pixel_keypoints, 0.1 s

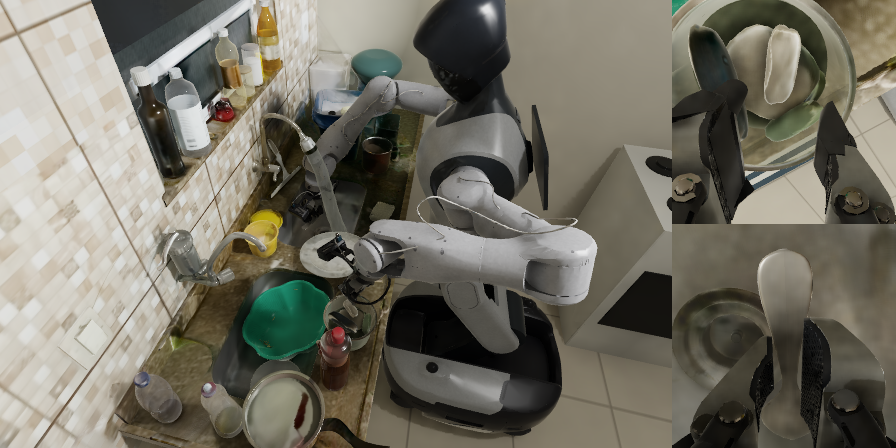R -99 -10 1496, -16 83 53, -81 -42 41, 13. L 46 173 997, -20 52 83, 75 -47 47, 29. Camera 1129, 1 -71 -71

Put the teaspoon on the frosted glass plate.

R481453498479495497474491494 L530571500525592502510609498
